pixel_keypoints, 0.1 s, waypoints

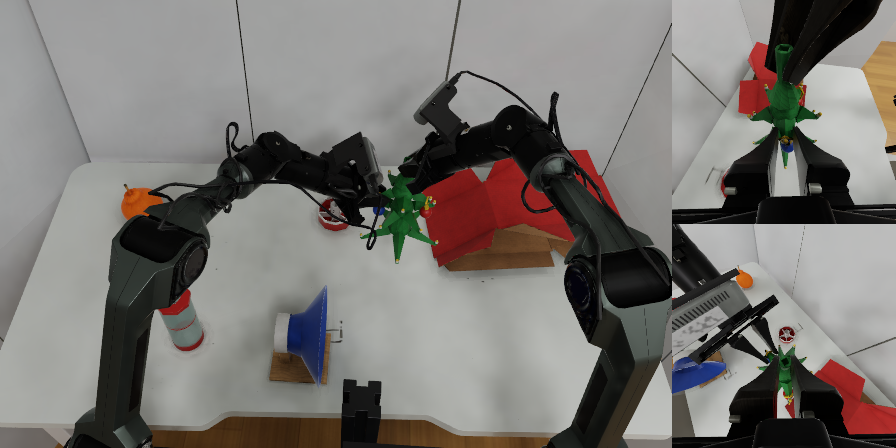R 121 -96 980, -57 12 81, 58 -64 51, 13. L 76 -50 1027, 81 24 54, 18 77 -61, 18. Camera 980, 0 -62 -79

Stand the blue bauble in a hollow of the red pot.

R627389500570419504576408497 L487420493546461495542440492
